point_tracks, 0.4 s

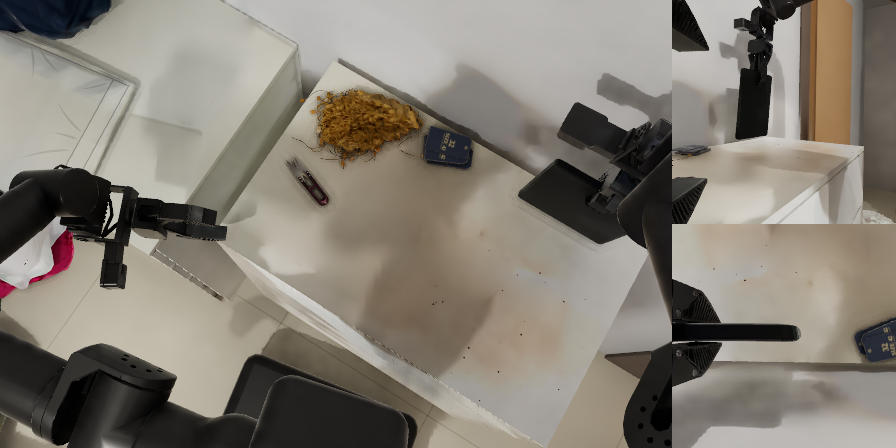R 412 -45 1008, 4 15 99, 53 -84 11, 15. L -183 6 1107, 99 10 -2, 0 23 97, 103. Camera 1200, 0 -23 -97
0: (630.4, 177.9, 0.889)
1: (593.1, 204.5, 1.006)
2: (604.1, 185.7, 1.010)
10: (160.7, 220.2, 1.109)
11: (235.0, 235.0, 1.167)
12: (223.8, 218.5, 1.047)

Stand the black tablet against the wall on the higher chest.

0: (634.4, 176.2, 0.886)
1: (600.1, 199.2, 1.003)
2: (606.3, 188.5, 1.005)
10: (160.9, 220.2, 1.110)
11: (235.1, 234.9, 1.167)
12: (224.0, 218.5, 1.047)
